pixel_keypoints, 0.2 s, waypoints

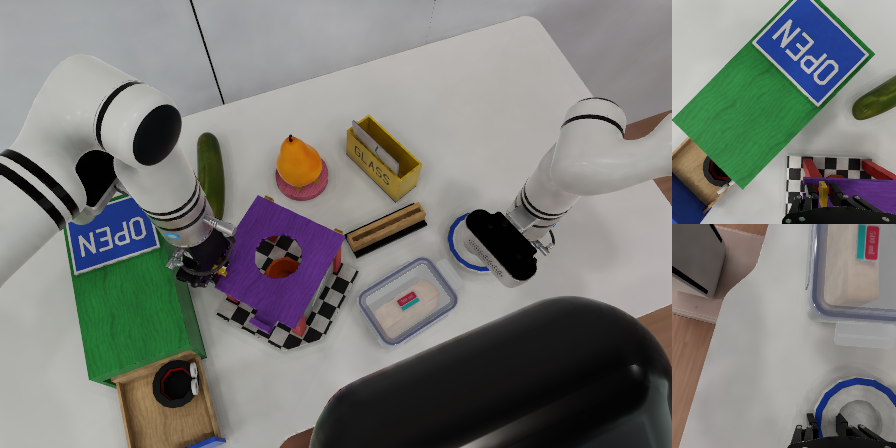R 248 52 797, 0 41 91, -60 -73 33, 26. L -156 56 667, 0 42 91, 43 -82 38, 21. Camera 767, 0 -41 -91

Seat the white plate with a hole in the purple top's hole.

R686480457667545466652521461 L343495462383520477352583466
